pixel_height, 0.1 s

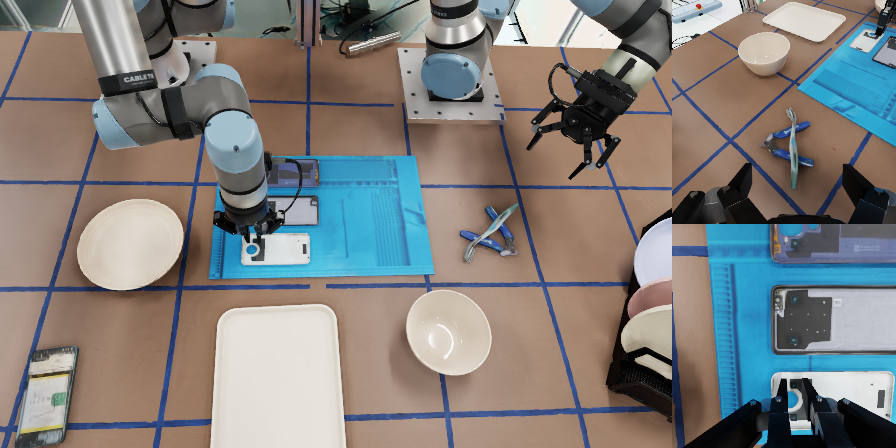R -114 787 395, 0 100 1, 100 0 5, 17. L 448 648 495, -44 77 -46, -68 5 73, 88. Camera 814, 6 88 48, 100 -7 0

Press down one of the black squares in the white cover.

R260236029500500500499 L547166166500500500501
